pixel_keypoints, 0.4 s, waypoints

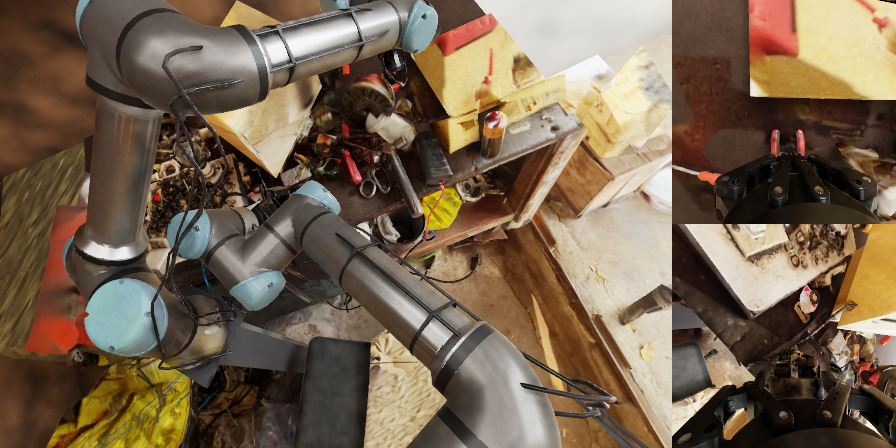R -97 -10 874, 43 -9 90, 14 -98 -16, 88. L 131 -380 971, 13 42 90, 34 83 -44, 0. Camera 793, -22 -38 -90

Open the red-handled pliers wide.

R426500499456517496460470502 L551219503554285501549274504
